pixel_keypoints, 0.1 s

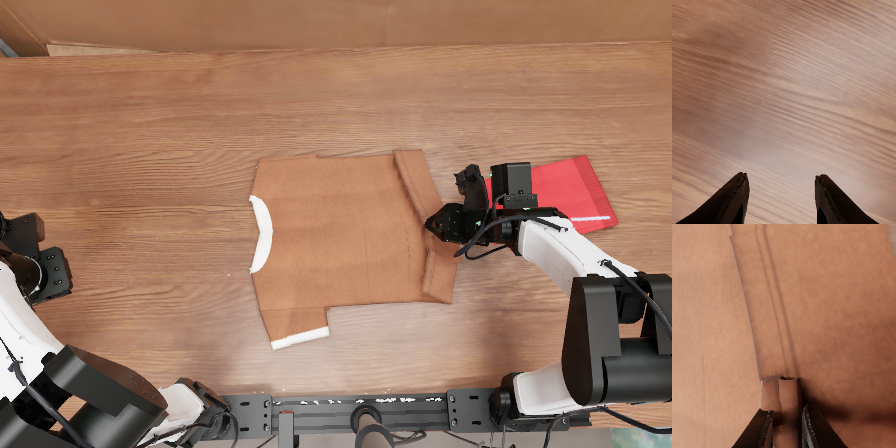R 184 1 907, -55 -1 83, 83 13 55, 12. L -444 96 759, -12 22 97, 92 -34 19, 34. Camera 906, 0 -33 -94

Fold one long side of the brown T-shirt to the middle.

R648498495593495499601497492 L180577500239581501202601499
